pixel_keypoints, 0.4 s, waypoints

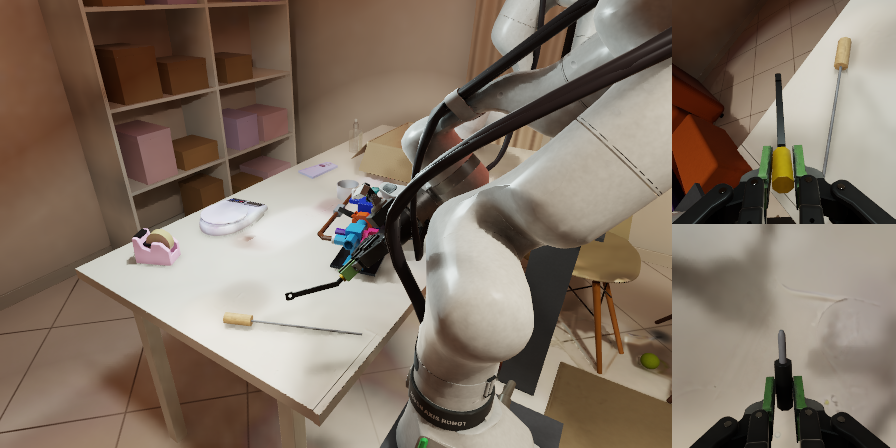R 309 -108 1399, -30 75 59, -5 -63 77, 14. L 24 96 856, -73 67 -13, -17 1 99, 17. Camera 642, -1 -88 -48

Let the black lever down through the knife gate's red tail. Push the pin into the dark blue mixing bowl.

R609430460583469467581461455 L556469488516534491515532510
